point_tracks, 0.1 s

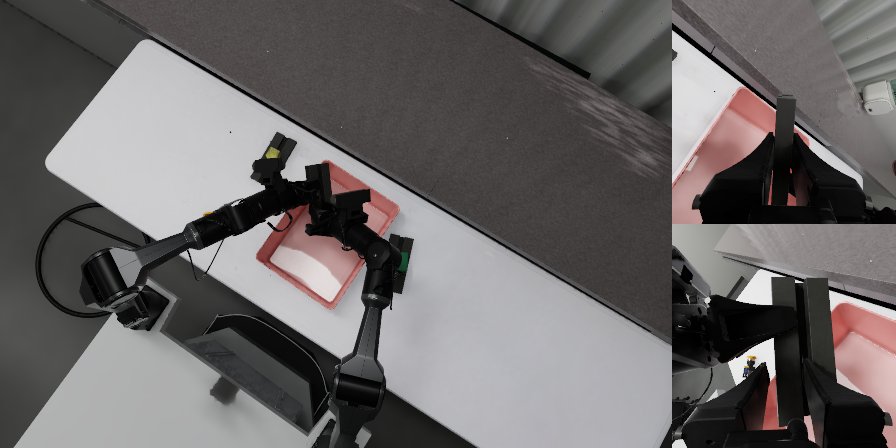R -37 -35 1116, -58 -46 67, 80 -19 57, 32. L -55 -89 1120, 65 -36 67, 73 3 -69, 15. Camera 1303, 0 -19 -98
0: (351.6, 233.7, 1.035)
1: (310.3, 210.6, 1.101)
2: (329.1, 206.8, 1.131)
10: (273.4, 202.4, 1.040)
11: (317.2, 184.9, 1.108)
12: (306.6, 185.2, 1.132)

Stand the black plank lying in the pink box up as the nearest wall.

0: (359.5, 239.5, 1.022)
1: (317.7, 216.3, 1.089)
2: (336.2, 212.5, 1.118)
10: (276.7, 205.3, 1.043)
11: (316.4, 190.4, 1.124)
12: (309.8, 189.3, 1.136)
